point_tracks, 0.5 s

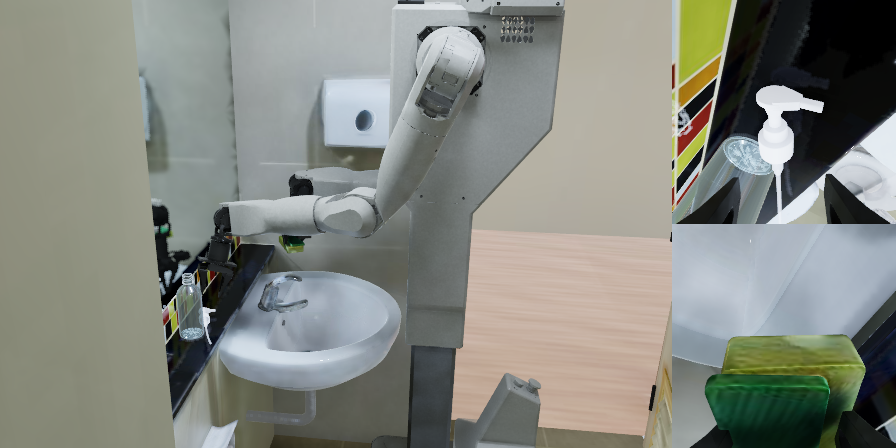R -142 60 2189, -15 85 50, -93 5 -36, 47. L -351 191 1900, -20 98 1, 93 18 32, 46. Base. Camera 911, 0 -94 -34
0: (296.7, 210.5, 2.129)
1: (302.1, 242.0, 2.201)
2: (282.3, 243.1, 2.177)
10: (219.3, 250.2, 1.899)
11: (222.7, 293.8, 1.911)
12: (199.4, 290.3, 1.890)
base: (0.000, 0.000, 0.000)

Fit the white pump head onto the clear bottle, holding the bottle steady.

0: (296.7, 210.6, 2.129)
1: (301.5, 242.0, 2.200)
2: (283.0, 243.1, 2.178)
10: (216.4, 257.2, 1.887)
11: (220.1, 301.0, 1.900)
12: (196.1, 297.6, 1.877)
